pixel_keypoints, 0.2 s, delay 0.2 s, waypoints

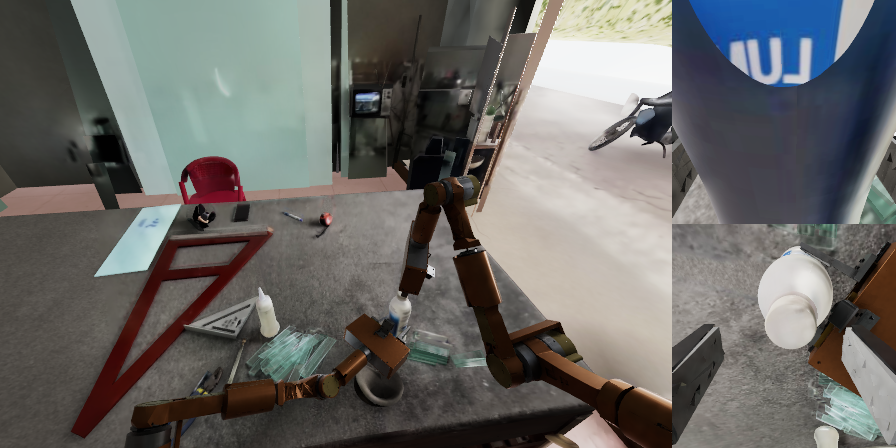R 181 156 707, -2 75 66, -29 63 -72, 48. L 181 292 804, 70 -26 67, 70 42 -58, 54. Base. Camera 785, 0 -82 -58

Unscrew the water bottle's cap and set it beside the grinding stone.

R577544516570578514567611504 L537682500571658503552638497 B500500500
